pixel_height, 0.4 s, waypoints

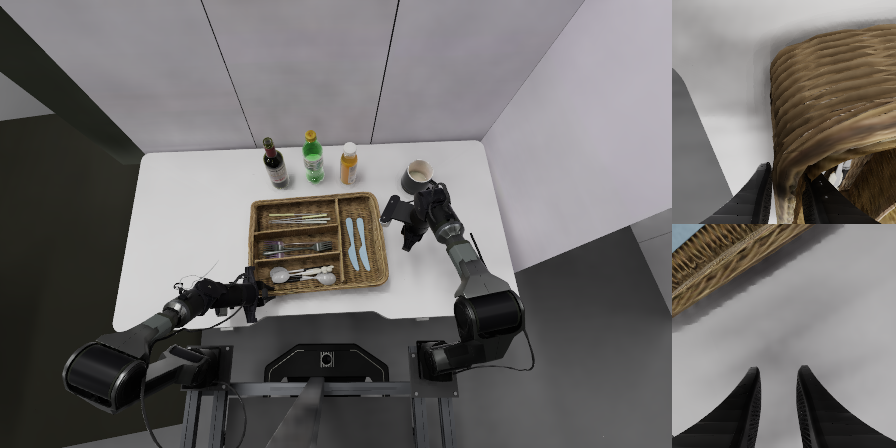R 208 871 296, -1 100 2, 44 -1 90, 19. L -182 944 142, 52 84 16, -9 -13 99, 17. Camera 1012, 1 94 35, 100 -1 0

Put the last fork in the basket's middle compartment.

R413234143499502499501 L269293068500500500491
